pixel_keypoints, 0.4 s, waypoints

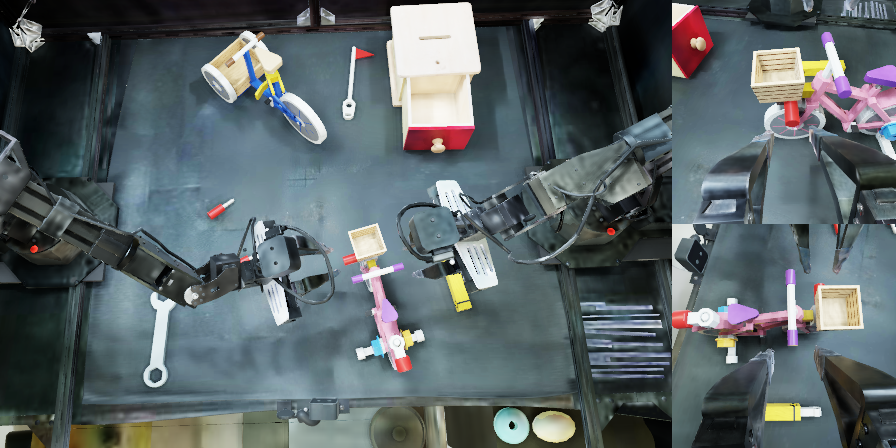R 113 51 759, -60 40 69, -29 -92 28, 33. L -10 60 818, 87 -12 48, 28 92 -29, 29. Camera 914, -1 -30 -95

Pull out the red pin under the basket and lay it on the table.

R640506510582578511571531510 L424577497501584495491535497
